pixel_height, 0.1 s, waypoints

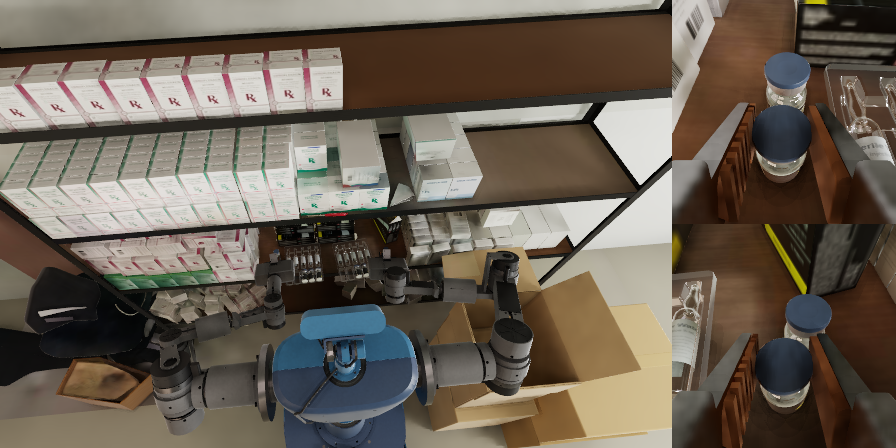R 170 1225 677, -1 57 82, 100 1 0, 21. L -250 1226 663, -13 57 81, 99 0 16, 21. Camera 1278, -1 83 56, 100 1 0

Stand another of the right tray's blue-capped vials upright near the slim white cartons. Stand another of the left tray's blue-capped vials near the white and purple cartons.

R384256051500501500512 L276259050500499500513
